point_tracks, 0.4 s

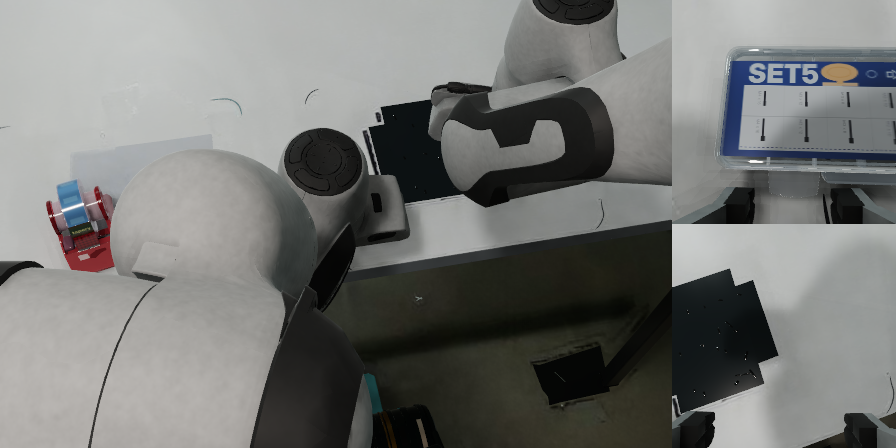R 204 -80 969, 1 41 91, 99 15 -8, 77. L -19 27 1003, -3 29 96, 99 -14 7, 41. Camera 905, 0 -49 -87
0: (533.3, 99.2, 0.860)
1: (470.3, 149.2, 0.973)
2: (553.8, 161.4, 0.966)
10: (321.4, 216.5, 0.888)
11: (345.3, 242.9, 1.005)
12: (294.9, 250.3, 1.001)

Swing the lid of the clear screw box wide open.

0: (533.4, 99.6, 0.860)
1: (469.8, 149.4, 0.973)
2: (554.4, 161.8, 0.966)
10: (321.4, 214.3, 0.890)
11: (345.6, 241.6, 1.007)
12: (294.4, 248.0, 1.003)
